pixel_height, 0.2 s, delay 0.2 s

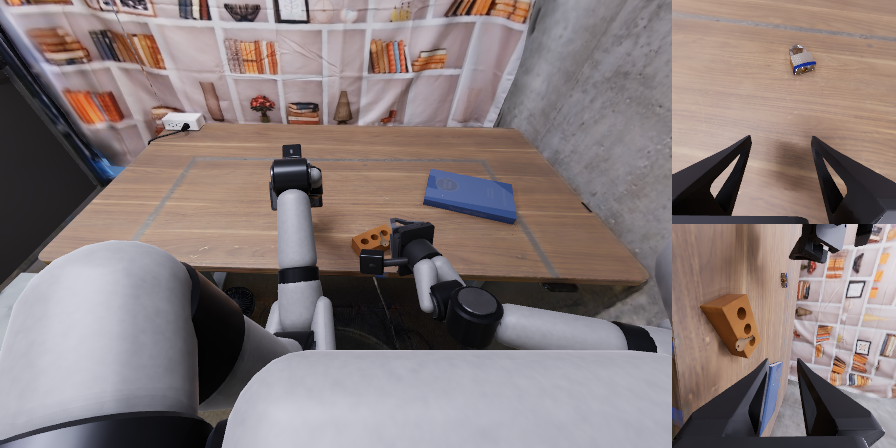R 126 422 390, -25 30 92, -8 -95 29, 34. L -98 455 528, -8 75 66, 99 0 11, 73. Base. Camera 541, 0 72 69, 100 0 0

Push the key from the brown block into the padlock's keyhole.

R396228120504500500501 L298198086500500500501 B504499500
